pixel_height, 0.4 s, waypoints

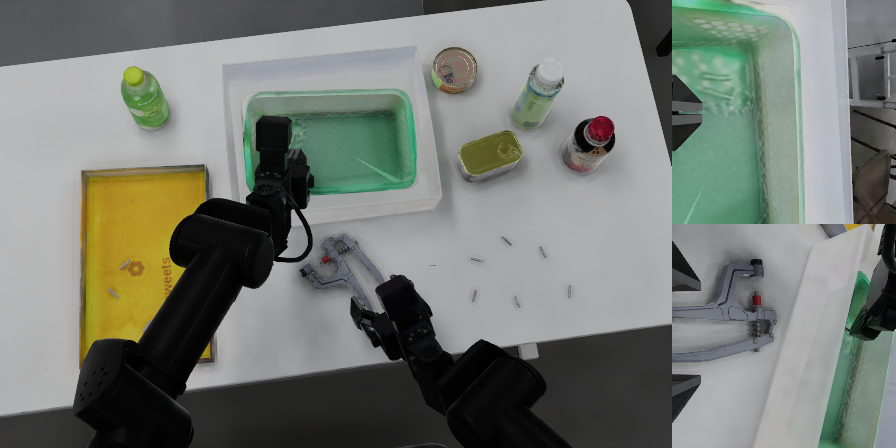R 63 1327 262, -37 64 67, 87 0 49, 64. L -67 1308 478, 15 71 69, 99 -10 -11, 3. Camera 1368, 0 96 27, 100 0 0

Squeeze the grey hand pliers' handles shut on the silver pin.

R376294041500500500499 L296159062500501500497
